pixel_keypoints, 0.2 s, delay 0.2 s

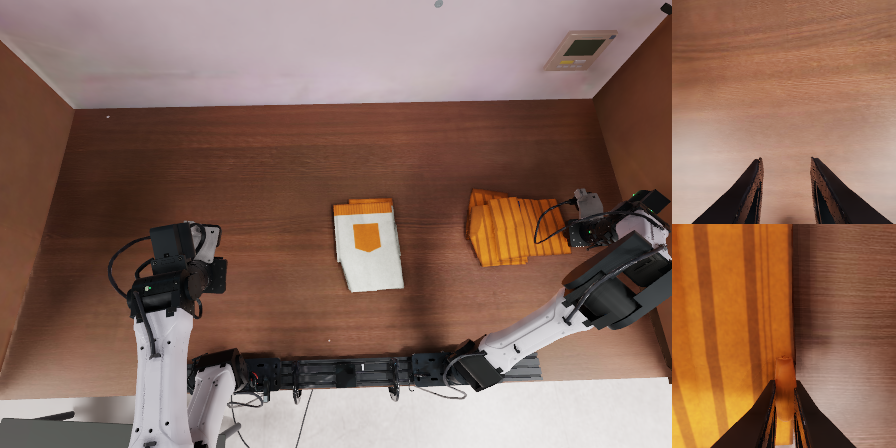R 609 24 933, 4 7 100, 100 -8 -3, 11. L -268 94 757, -10 -2 100, 99 7 10, 31. Camera 901, 1 -36 -93

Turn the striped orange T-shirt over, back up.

R775495416740500427748500425 L358580500388567501361565500
